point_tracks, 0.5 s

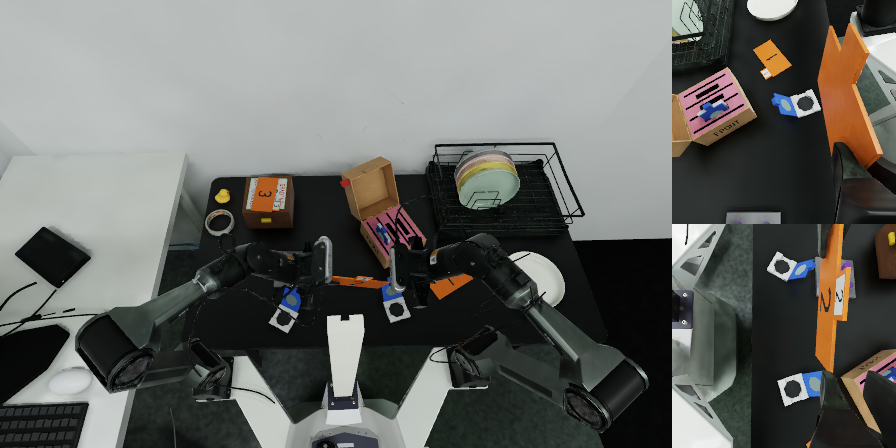R 127 116 813, -50 31 81, 1 -93 37, 21. L -7 126 847, 69 29 67, -3 93 -37, 3. Camera 1078, -1 -51 -86
0: (434.9, 265.6, 0.716)
1: (395.4, 287.5, 0.805)
2: (394.5, 268.8, 0.820)
10: (291.9, 269.3, 0.767)
11: (332.8, 285.5, 0.842)
12: (333.2, 275.5, 0.851)

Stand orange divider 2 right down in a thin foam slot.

0: (431.0, 268.0, 0.727)
1: (392.1, 289.1, 0.816)
2: (391.2, 270.3, 0.831)
10: (291.9, 269.2, 0.767)
11: (332.8, 284.7, 0.843)
12: (333.1, 275.9, 0.850)
